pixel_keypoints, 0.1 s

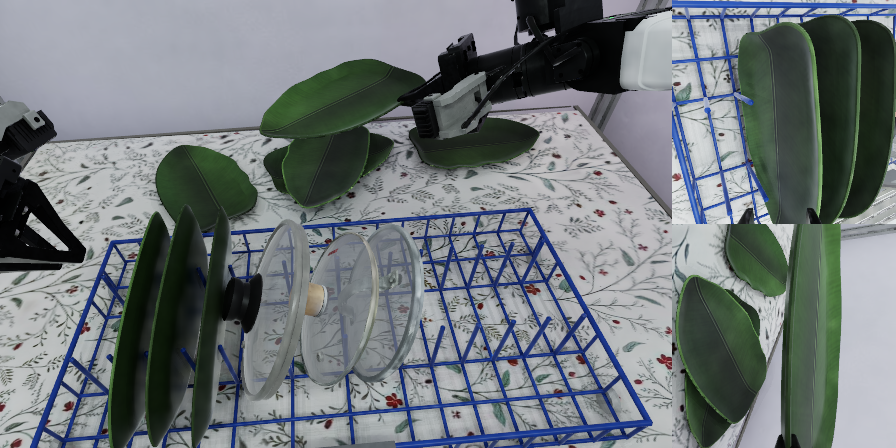R 93 -163 543, -82 4 58, -35 -83 -44, 2. L -247 28 373, 42 43 80, 90 -25 -34, 27. Camera 486, -3 -68 -73

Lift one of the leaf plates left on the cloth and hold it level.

R691269416588319434585297442 L104412602248480574220507577
